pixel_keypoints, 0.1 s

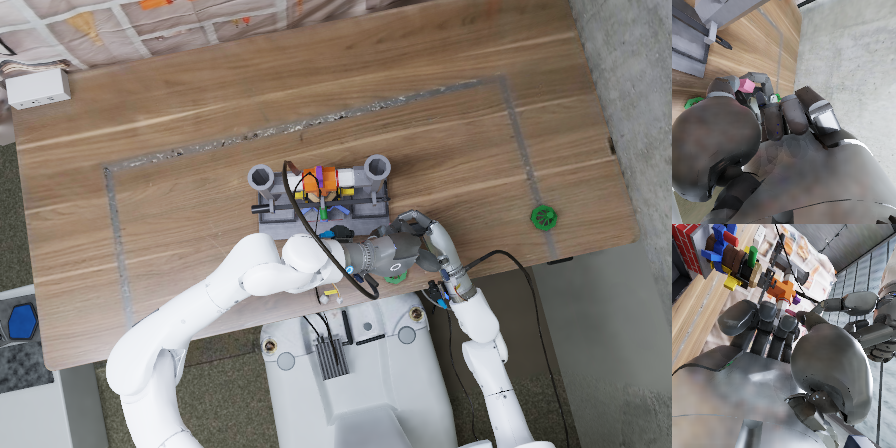R 115 12 1158, -97 -18 -17, -12 94 -31, 0, tips -37 -156 230, -41 -164 232, -11 -127 172, 11 -127 167, 23 -134 139. L 115 11 1133, 14 -67 73, 99 11 -8, 30, tips -72 145 219, -72 186 221, -32 148 127, -13 151 125, 2 166 111. Camera 1384, 0 -16 -99

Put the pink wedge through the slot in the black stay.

R611524500t500501501i500501500 L553573504567509504545504504i500500500r500500500
